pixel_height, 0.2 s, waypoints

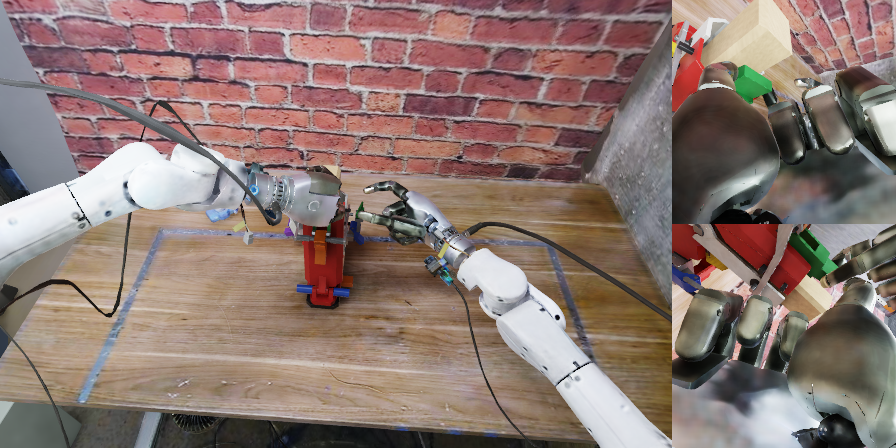R 59 599 597, -99 0 17, -17 -19 -97, 70, tips -9 -121 249, -6 -204 250, 12 -136 156, 36 -137 150, 50 -146 133. L -29 595 611, 10 53 84, 99 -2 -10, 34, tips -42 149 229, -41 195 227, -16 150 130, 6 152 125, 21 163 111. Camera 880, 0 74 68, 100 0 0

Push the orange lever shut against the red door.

R366207280500500500502t500500500i500500500m500500500r500500500 L321200284500500500466m500500500r500500500
